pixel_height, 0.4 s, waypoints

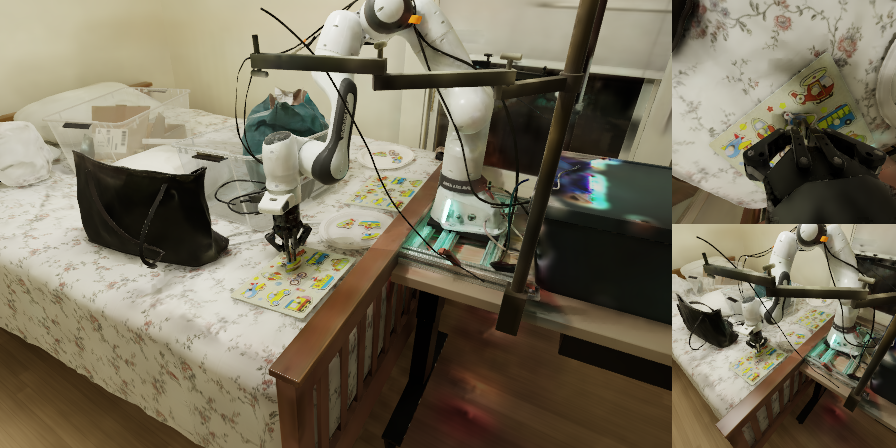R -125 683 1024, 5 100 -4, 90 -3 43, 12. Camera 718, 0 49 87, 100 0 0

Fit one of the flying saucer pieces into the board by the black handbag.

R290260025499501500489
